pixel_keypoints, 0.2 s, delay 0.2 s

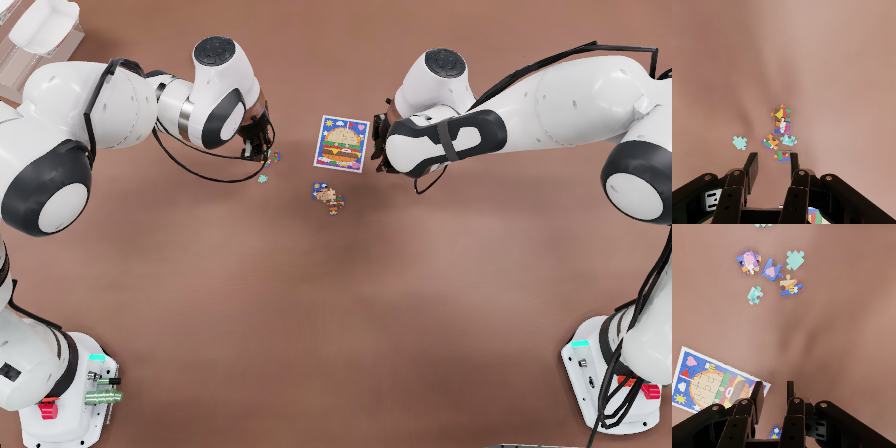R 91 -131 1369, -22 37 90, 34 90 -28, 27. L -153 -160 1387, 12 35 93, 17 -93 33, 31. Camera 1302, 0 -34 -94

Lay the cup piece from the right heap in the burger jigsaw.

R586340506567368508581397508 L407345513417370513411401513
